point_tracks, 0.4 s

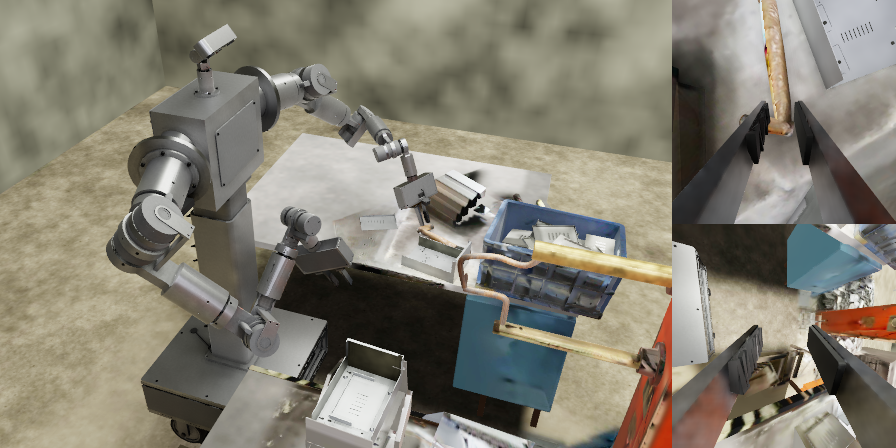R 19 174 1917, 49 65 58, 85 -19 -50, 40. L 334 -11 2386, 29 92 27, -79 39 -47, 22. Camera 1404, 0 -83 -56
0: (322.7, 256.8, 1.847)
1: (334.1, 282.9, 1.932)
2: (350.9, 280.0, 1.902)
10: (416.2, 191.4, 2.354)
11: (420.3, 223.2, 2.376)
12: (428.4, 218.8, 2.397)

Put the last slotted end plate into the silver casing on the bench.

0: (322.7, 256.8, 1.847)
1: (334.3, 282.8, 1.931)
2: (350.7, 280.1, 1.902)
10: (403.0, 185.0, 2.397)
11: (398.7, 213.7, 2.453)
12: (409.0, 211.8, 2.459)
